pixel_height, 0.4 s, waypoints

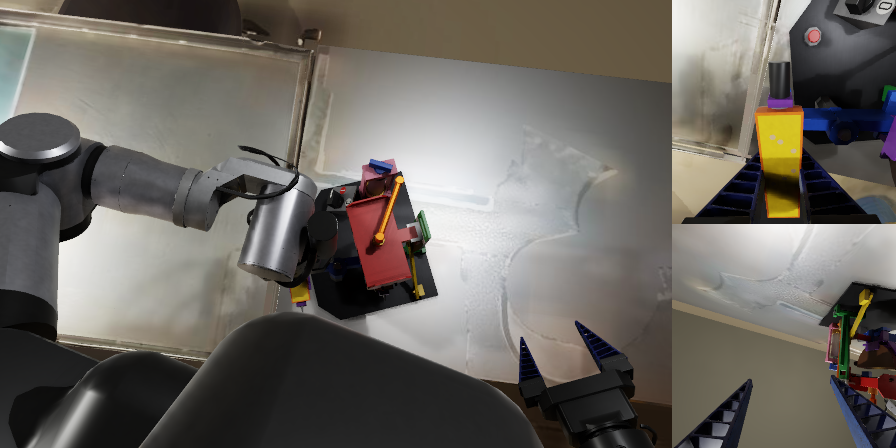R 317 758 21, -9 60 80, -93 24 -28, 79. L -66 846 132, -1 100 0, 99 1 17, 30. Camera 973, 0 97 25, 100 0 0

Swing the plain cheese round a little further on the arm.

R551336216500500500499 L298278128500483499470
